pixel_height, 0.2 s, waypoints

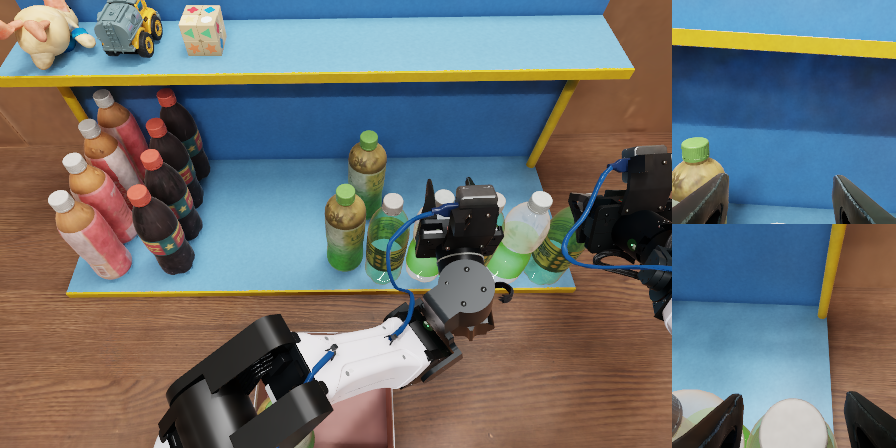R 359 516 392, -8 50 86, 100 0 9, 50. L 149 484 388, -2 -14 99, 100 -5 1, 50. Camera 741, -1 83 56, 100 1 0

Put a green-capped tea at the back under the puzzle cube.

R593201223499500500501 L447202225496500508501
